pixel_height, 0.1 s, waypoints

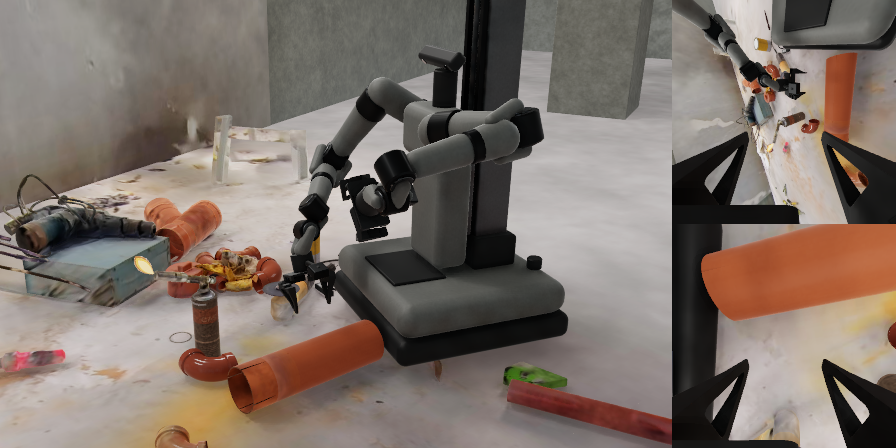R -61 841 1701, 21 94 -27, -88 6 -47, 89. L 38 523 1470, -31 61 73, 30 79 -53, 89. Camera 974, 0 34 94, 100 0 0

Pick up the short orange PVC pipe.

R330312110510511478501 L354218451500500500499
